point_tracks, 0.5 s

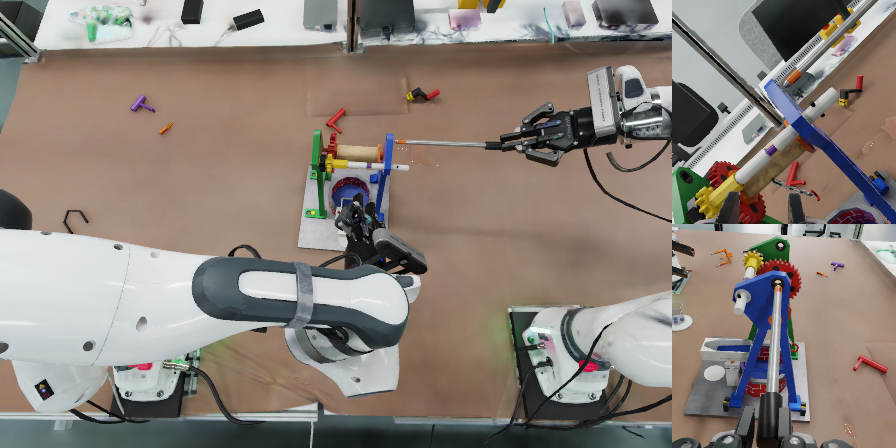R 357 -170 689, -83 8 55, 7 -96 25, 16. L 57 -40 677, 3 -80 60, 73 43 53, 31. Camera 930, -3 -33 -94
0: (579.2, 128.4, 0.624)
1: (508.4, 150.1, 0.685)
2: (507.3, 134.4, 0.694)
10: (365.0, 254.8, 0.605)
11: (372.2, 210.0, 0.690)
12: (355.2, 198.6, 0.663)

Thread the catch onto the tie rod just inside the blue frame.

0: (578.5, 128.2, 0.622)
1: (507.3, 146.7, 0.684)
2: (506.7, 138.0, 0.689)
10: (365.1, 254.9, 0.605)
11: (372.1, 210.0, 0.690)
12: (355.3, 198.7, 0.663)
